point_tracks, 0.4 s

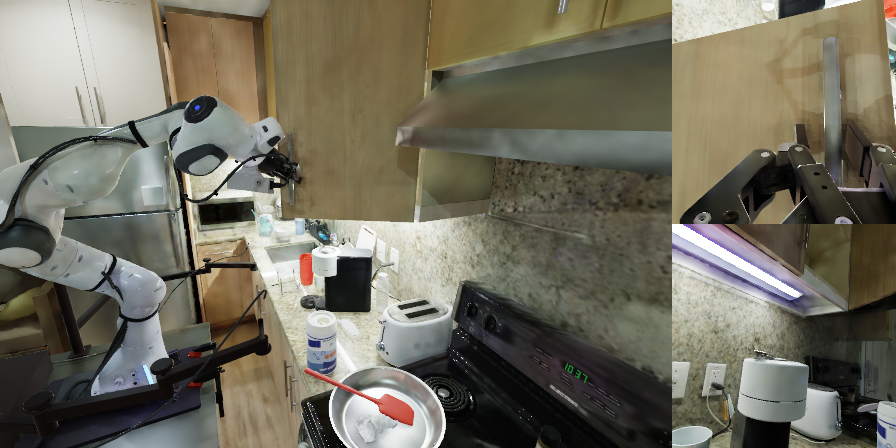R -126 -130 914, 41 28 87, -87 -15 47, 34. Camera 863, 0 -95 -30
0: (267.7, 160.2, 0.810)
1: (300.3, 179.8, 0.902)
2: (285.2, 178.3, 0.927)

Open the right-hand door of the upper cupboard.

0: (256.6, 157.3, 0.775)
1: (295.4, 178.5, 0.860)
2: (272.7, 176.1, 0.897)
